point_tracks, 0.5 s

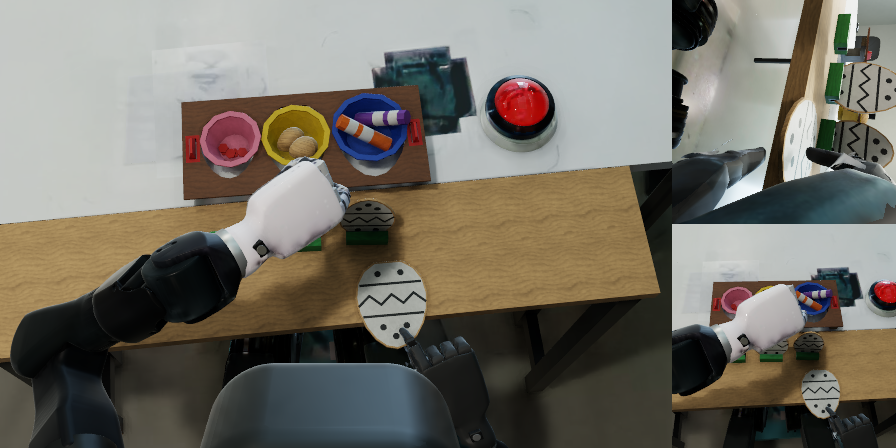R 97 161 1242, -61 -52 60, -24 -60 -76, 29, tips -30 103 171, -36 153 184, -33 98 111, -53 109 113, -68 107 107. L -35 -26 1034, -24 -24 94, 88 -46 11, 48, tips -27 122 120, -20 198 118, -5 129 78, 15 132 75, 29 136 74. Camera 1215, 0 -37 -93
0: (466.0, 395.2, 1.170)
1: (408.9, 349.1, 1.261)
2: (402.6, 331.0, 1.223)
3: (-0.030, 0.103, 0.171)
4: (-0.036, 0.153, 0.184)
5: (-0.033, 0.098, 0.111)
6: (-0.053, 0.109, 0.113)
7: (-0.068, 0.107, 0.107)
10: (330.1, 226.6, 0.921)
11: (331.7, 188.0, 1.038)
12: (279.6, 214.8, 1.030)
13: (-0.027, 0.122, 0.120)
14: (-0.020, 0.198, 0.118)
15: (-0.005, 0.129, 0.078)
16: (0.015, 0.132, 0.075)
17: (0.029, 0.136, 0.074)

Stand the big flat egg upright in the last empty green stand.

0: (460.8, 390.6, 1.172)
1: (402.7, 338.5, 1.251)
2: (400.2, 331.2, 1.236)
3: (-0.029, 0.110, 0.167)
4: (-0.034, 0.136, 0.179)
10: (330.0, 226.5, 0.921)
11: (333.4, 187.0, 1.038)
12: (277.6, 215.6, 1.030)
13: (-0.027, 0.123, 0.120)
14: (-0.020, 0.197, 0.118)
